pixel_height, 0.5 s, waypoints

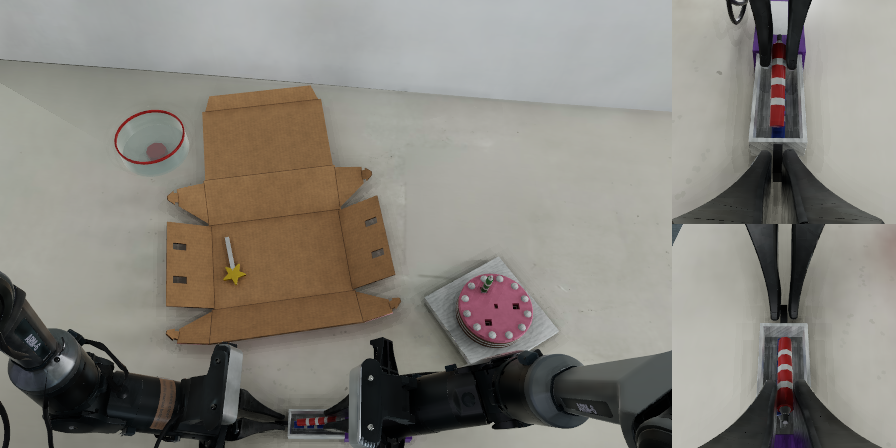R 0 674 134, -75 66 1, 2 1 100, 7. L -76 688 134, 80 60 0, 0 0 -100, 5. Camera 713, 0 86 51, 100 0 0

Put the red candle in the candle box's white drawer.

R332421035499500501494 L273422024500500500496
